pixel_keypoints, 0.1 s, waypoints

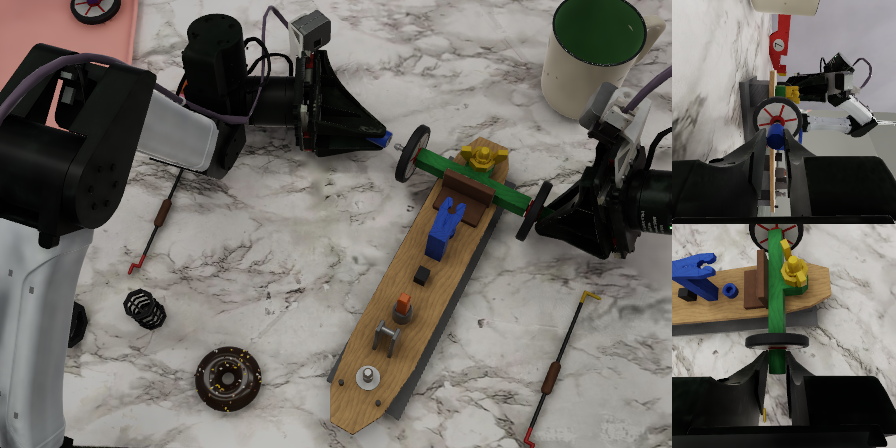R 223 -9 685, -76 -12 64, 51 -73 46, 18. L 43 -107 744, 100 2 0, 0 -43 -90, 18. Camera 697, -5 -41 -91

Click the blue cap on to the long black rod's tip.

R838508500709498505717473496 L433357501539351510538368492
